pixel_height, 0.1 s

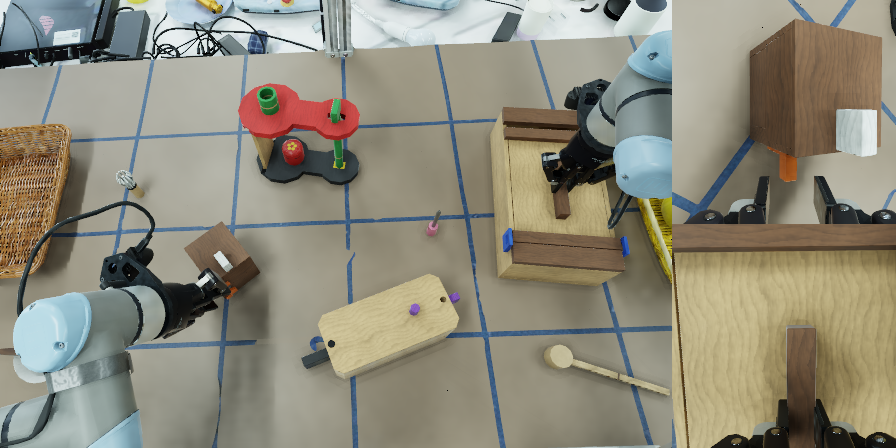R 386 713 393, 1 100 0, 99 -1 -10, 19. L -236 719 193, 27 89 36, 69 -44 57, 34. Camera 817, -4 91 41, 100 4 0

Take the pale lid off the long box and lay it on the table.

R564184112508500500481 L217297098500500500499
